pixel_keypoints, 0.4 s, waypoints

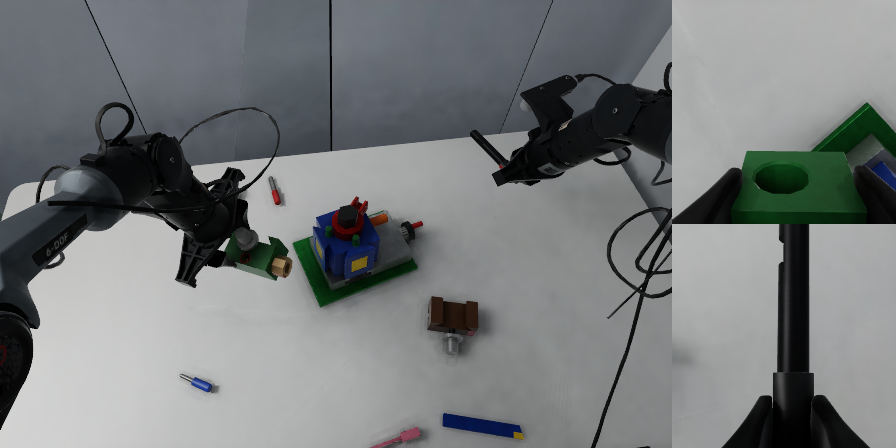R 277 -83 725, -22 17 96, 88 -39 27, 17. L -146 31 667, 22 41 88, 32 -88 33, 49. Camera 710, 0 -55 -83

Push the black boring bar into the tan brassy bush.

R716418431656465442665455437 L360479495405526483398550504
